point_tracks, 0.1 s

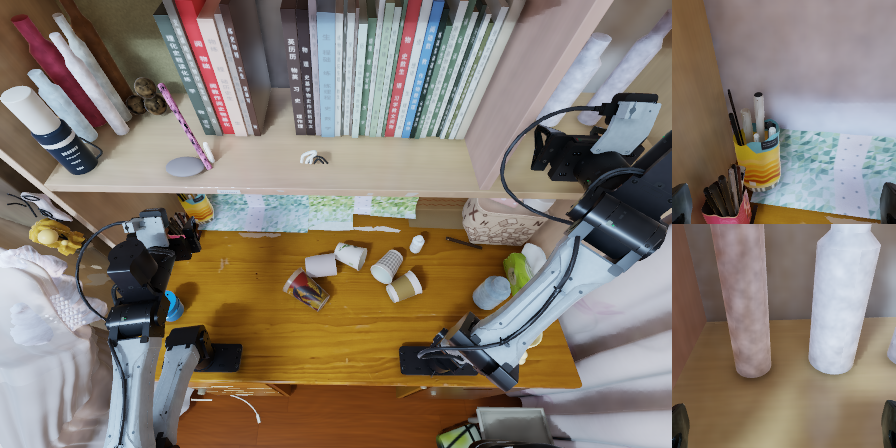R 388 -152 522, 4 -74 67, 100 4 -2, 90. L -380 0 726, -12 -70 71, 99 -10 8, 86. Camera 911, 1 -54 -84
0: (607.1, 179.4, 0.442)
1: (535.1, 131.9, 0.523)
2: (602.0, 133.9, 0.521)
10: (157.9, 264.6, 0.642)
11: (195.7, 221.6, 0.731)
12: (148.5, 226.1, 0.722)

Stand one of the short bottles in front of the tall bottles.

0: (623.1, 217.9, 0.429)
1: (558.6, 158.3, 0.511)
2: (628.8, 171.3, 0.504)
10: (157.9, 264.6, 0.642)
11: (195.9, 221.6, 0.731)
12: (148.3, 226.2, 0.722)
